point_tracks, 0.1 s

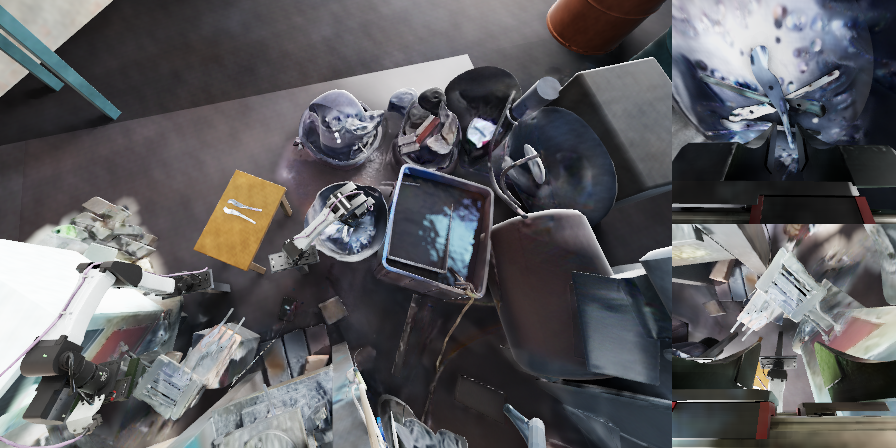R -604 439 796, 10 69 72, -97 22 -7, 87. L 82 -6 1498, -27 16 95, 41 -88 26, 29. Camera 1477, 1 -27 -96
0: (96.0, 362.7, 0.709)
1: (145.3, 371.5, 0.799)
2: (107.2, 381.1, 0.792)
10: (358.8, 218.9, 1.384)
11: (352.9, 219.0, 1.505)
12: (349.4, 226.9, 1.492)

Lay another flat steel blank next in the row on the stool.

0: (96.0, 362.7, 0.709)
1: (145.3, 371.5, 0.799)
2: (107.2, 381.0, 0.792)
10: (358.6, 219.4, 1.391)
11: (352.8, 219.4, 1.511)
12: (349.3, 227.3, 1.499)
